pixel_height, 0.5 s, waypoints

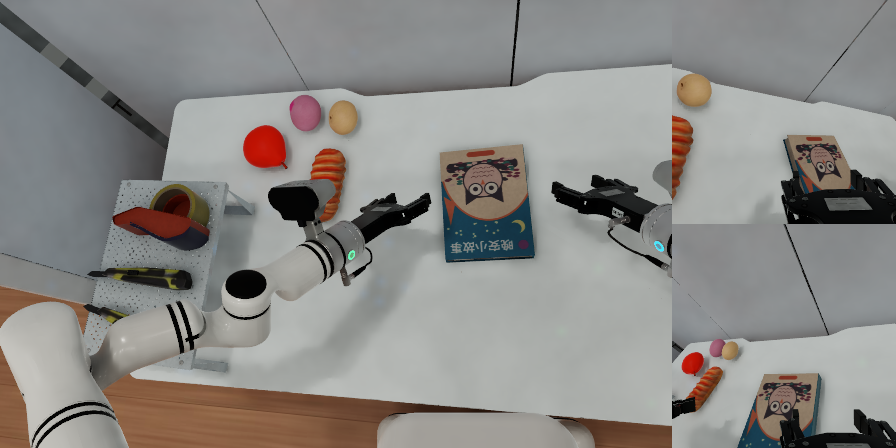R 158 787 286, -46 62 63, 88 42 23, 63. L -94 785 287, 52 63 58, 84 -47 -25, 63. Camera 919, -24 92 30, 97 26 0

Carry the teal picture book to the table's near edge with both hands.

R557202109482488502500 L433208115481511501500
